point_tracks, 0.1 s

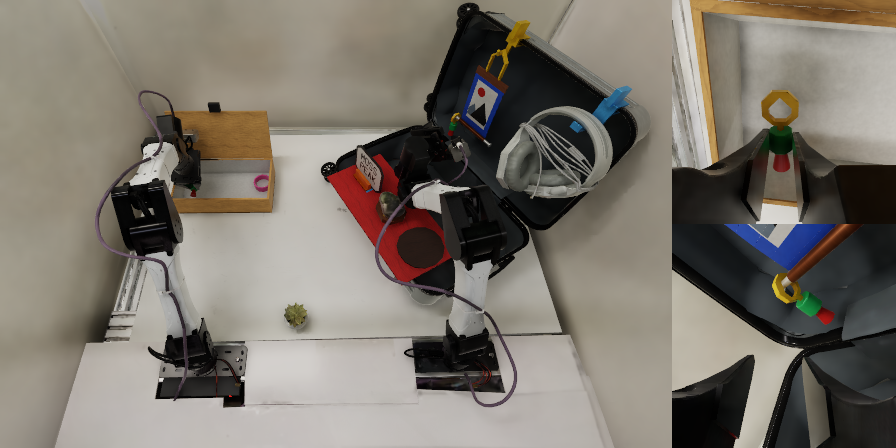R 274 -258 1029, 65 -67 37, 49 73 47, 43. L -428 -118 1101, -11 11 99, 99 -6 12, 19. Camera 950, 2 -52 -86
0: (409.3, 157.5, 0.985)
1: (429.8, 122.1, 1.014)
2: (437.9, 141.3, 1.044)
10: (181.2, 174.7, 0.982)
11: (200.1, 184.2, 1.103)
12: (186.6, 184.8, 1.098)

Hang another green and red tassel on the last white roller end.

0: (409.2, 157.5, 0.985)
1: (429.7, 122.0, 1.014)
2: (437.9, 141.5, 1.045)
10: (177.2, 165.4, 0.931)
11: (194.1, 177.3, 1.051)
12: (186.8, 177.6, 1.048)
